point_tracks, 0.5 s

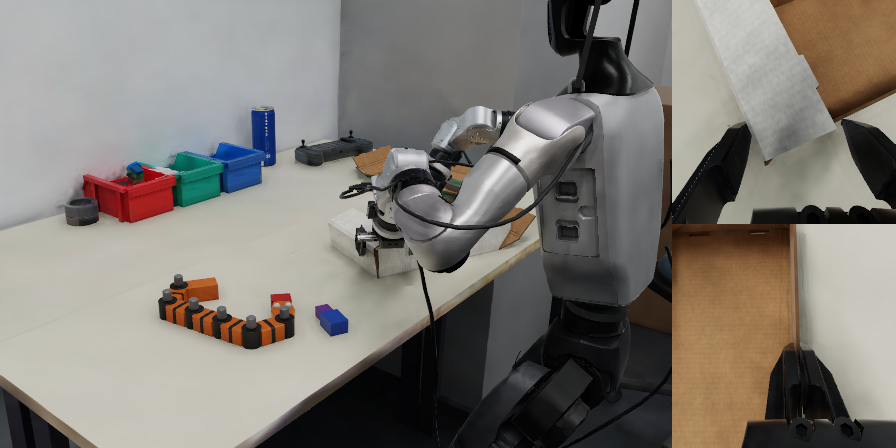R 130 -20 1309, -55 84 -2, -48 -29 83, 2. L 82 44 1131, 0 50 87, 100 -5 3, 72. Camera 478, 0 -94 -35
0: (440.1, 160.0, 1.312)
1: (408.7, 215.2, 1.300)
2: (402.1, 211.9, 1.318)
10: (391.9, 213.5, 1.026)
11: (415.3, 249.9, 1.132)
12: (358.3, 252.6, 1.129)

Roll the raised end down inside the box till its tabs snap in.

0: (440.0, 160.0, 1.312)
1: (408.3, 215.0, 1.301)
2: (402.4, 212.1, 1.317)
10: (396.7, 208.3, 1.033)
11: (417.1, 243.5, 1.139)
12: (365.7, 244.9, 1.138)
